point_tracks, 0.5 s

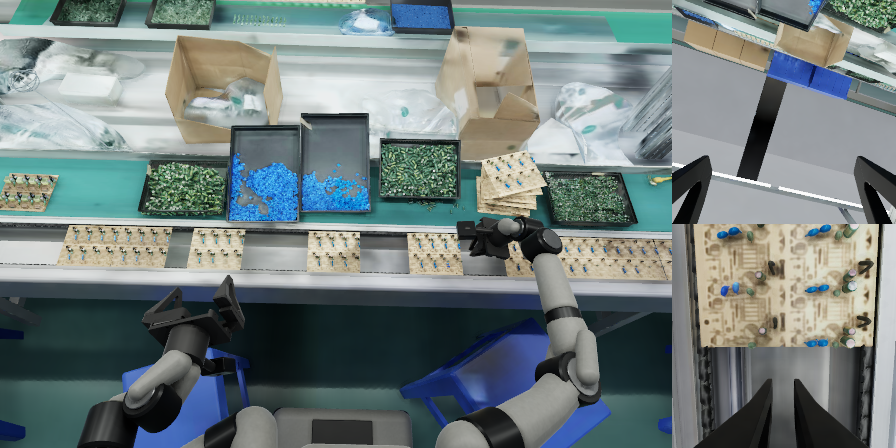R 360 71 1158, -35 44 82, 2 -88 48, 14. L -214 105 714, -2 -65 76, -95 24 19, 89. Camera 1064, 2 -47 -88
0: (504.5, 231.7, 1.059)
1: (474.6, 257.2, 1.150)
2: (473.0, 245.5, 1.166)
10: (185.0, 354.2, 0.623)
11: (173.2, 296.2, 0.724)
12: (234.0, 281.5, 0.703)

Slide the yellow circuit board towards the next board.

0: (504.7, 230.9, 1.056)
1: (474.6, 256.5, 1.147)
2: (472.8, 243.8, 1.164)
